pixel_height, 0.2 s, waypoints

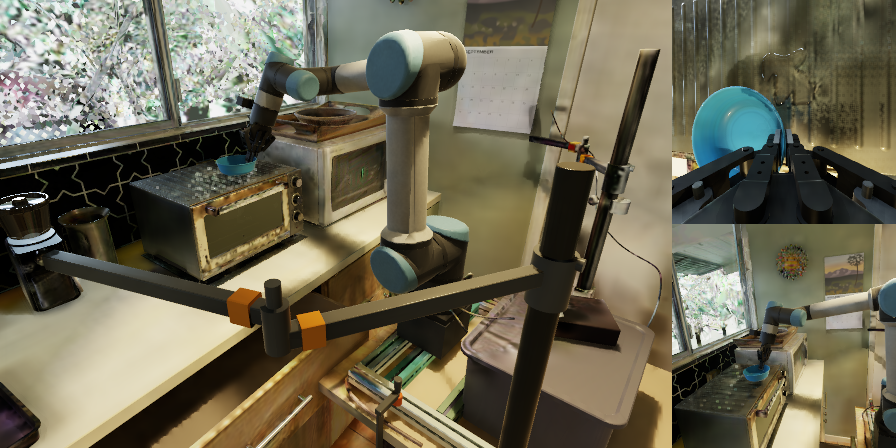R -254 325 1176, -35 93 -10, 58 30 76, 4. Camera 642, 0 42 91, 100 0 0

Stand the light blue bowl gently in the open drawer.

R252155326501500501496
